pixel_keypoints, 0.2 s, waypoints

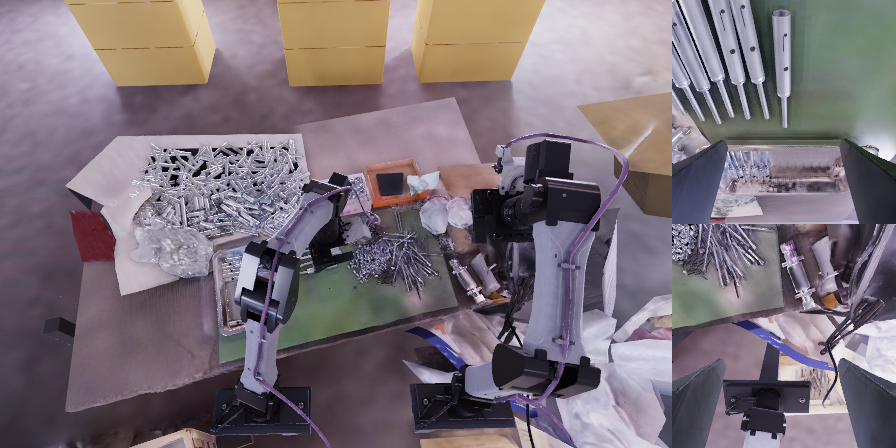R 324 25 768, -1 9 100, 100 -3 1, 87. L -56 82 1000, 1 54 84, 27 81 -52, 87. Camera 986, -2 -52 -85

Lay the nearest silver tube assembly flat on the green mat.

L476510500484571502474523498
